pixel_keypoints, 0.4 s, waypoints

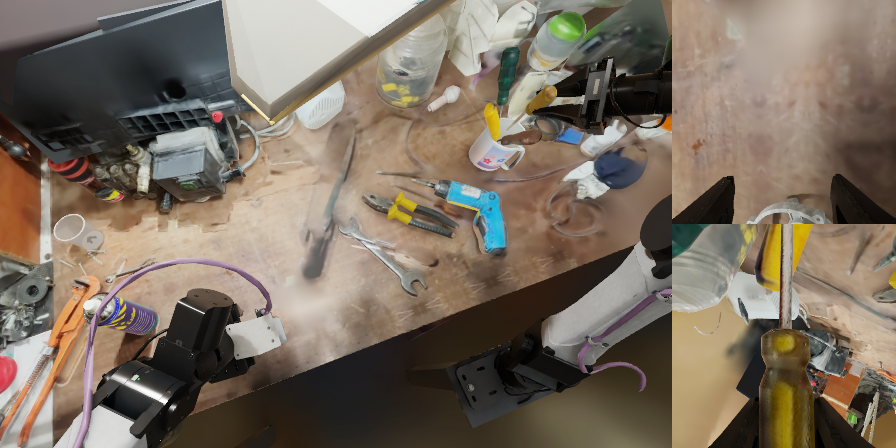R 355 -208 574, -73 -15 67, -15 99 6, 26. L -166 184 593, 13 -1 99, 32 95 -4, 48. Camera 700, 0 -41 -91

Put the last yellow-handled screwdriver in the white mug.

R776335585694333578692349576 L372694500414684500401625500
